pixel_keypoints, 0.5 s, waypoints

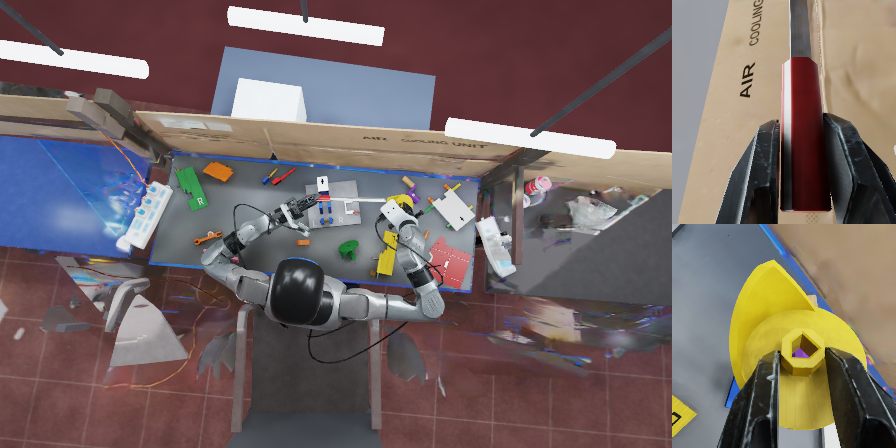R 203 -53 1134, -2 -57 82, 69 -60 -40, 21. L -55 -81 1096, 89 -46 0, 2 5 100, 19. Camera 1270, 0 -15 -99

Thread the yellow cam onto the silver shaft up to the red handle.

R584493443580465447584457451 L466491488499455463499458480
